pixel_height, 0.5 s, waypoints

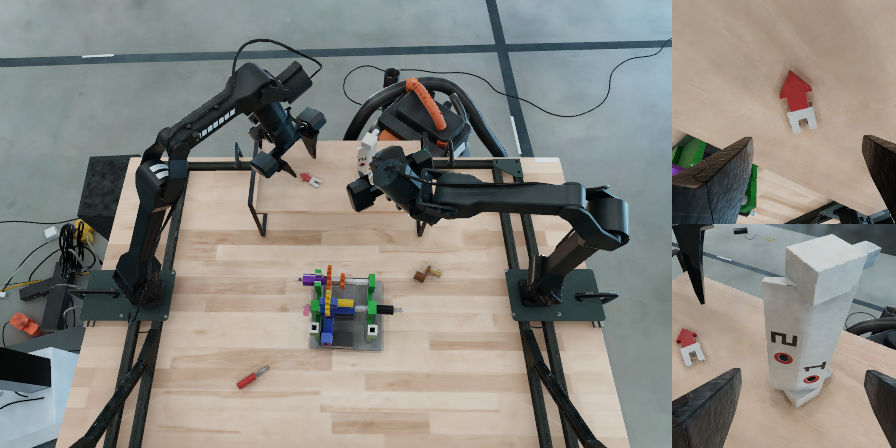R 69 800 511, -39 51 76, 89 -1 46, 66. L -93 838 549, 35 91 -20, 67 -10 73, 60. Camera 1042, -2 90 43, 100 2 0

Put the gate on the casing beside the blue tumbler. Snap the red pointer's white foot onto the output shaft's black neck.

R376169241500500500501 L303164205484477500481
